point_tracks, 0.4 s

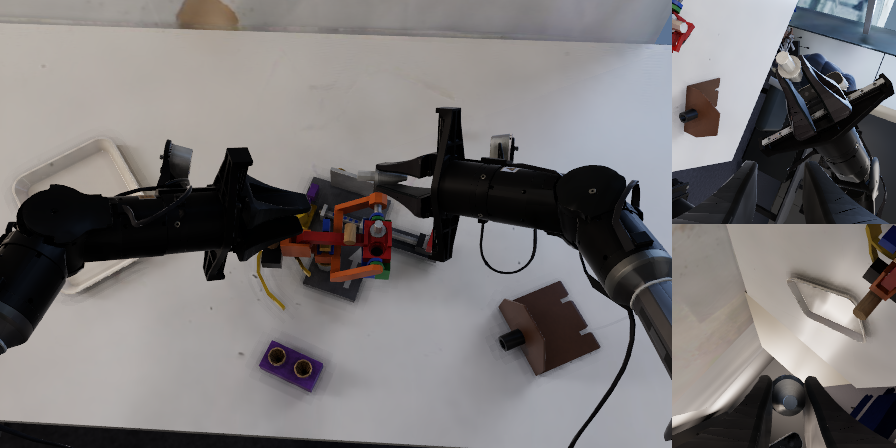R 62 -53 698, -79 -17 59, -1 96 27, 16. L -46 -10 629, 89 -7 44, 28 -69 -67, 25. Camera 873, -2 -43 -90
0: (489.1, 192.3, 0.627)
1: (391.1, 161.9, 0.693)
2: (390.2, 193.1, 0.703)
10: (173.1, 222.1, 0.575)
11: (296.4, 198.0, 0.614)
12: (286.3, 229.0, 0.644)

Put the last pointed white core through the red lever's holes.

0: (486.2, 225.2, 0.606)
1: (381.3, 193.4, 0.665)
2: (377.6, 211.4, 0.666)
10: (175.9, 218.5, 0.575)
11: (299.5, 194.2, 0.611)
12: (290.0, 225.2, 0.642)
